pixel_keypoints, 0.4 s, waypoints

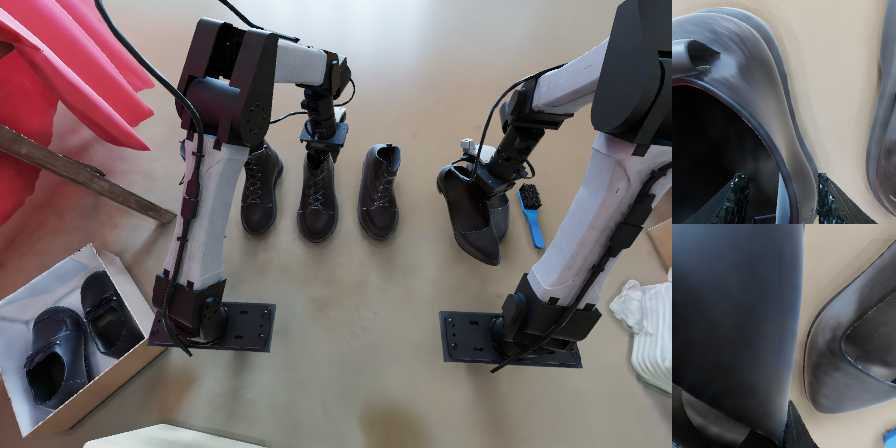R 340 -59 693, -4 59 80, 90 -33 29, 4. L -21 -169 757, 7 48 87, 97 17 -17, 36. Camera 705, -4 -46 -89

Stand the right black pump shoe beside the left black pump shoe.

R645375600615431589622431583 L485338470502399472477394474
